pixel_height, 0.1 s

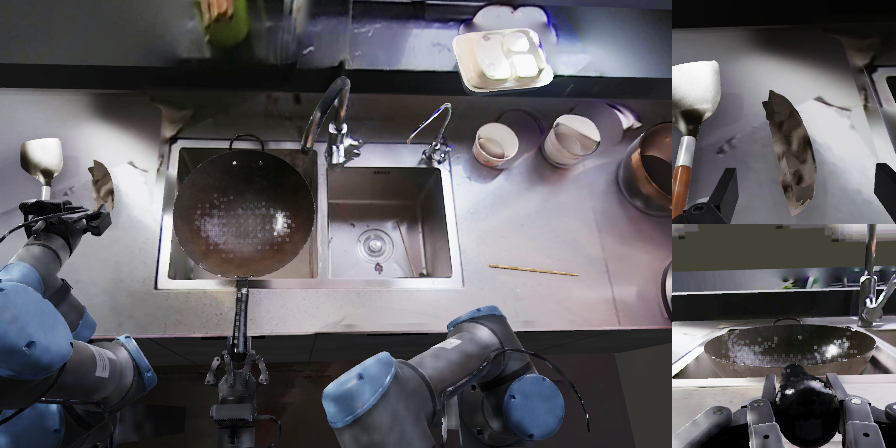R -123 1133 153, -4 0 100, 100 1 4, 36. L -477 1061 430, -3 64 77, 100 0 4, 88. Camera 1396, 7 93 36, 100 -8 0

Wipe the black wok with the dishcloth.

R239342263500500500464 L082207336500500500500
